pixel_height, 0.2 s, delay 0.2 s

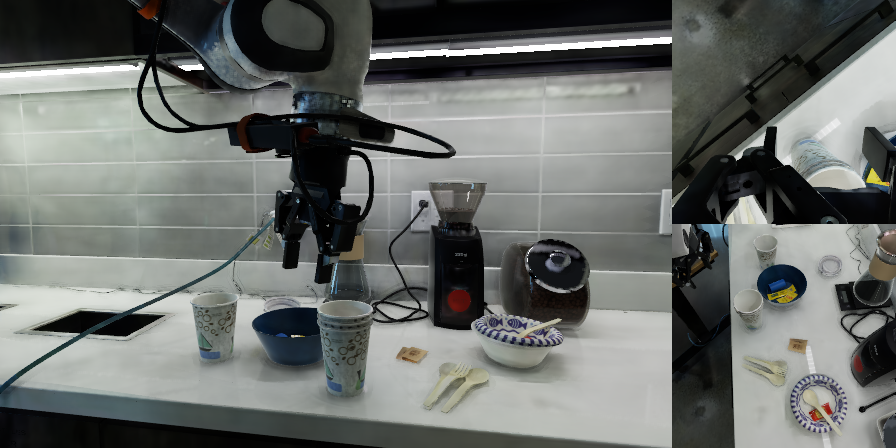R -40 108 497, -14 99 2, -67 -11 74, 67. Camera 325, 0 9 100, 100 1 0

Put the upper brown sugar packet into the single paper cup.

R340269207501492496494
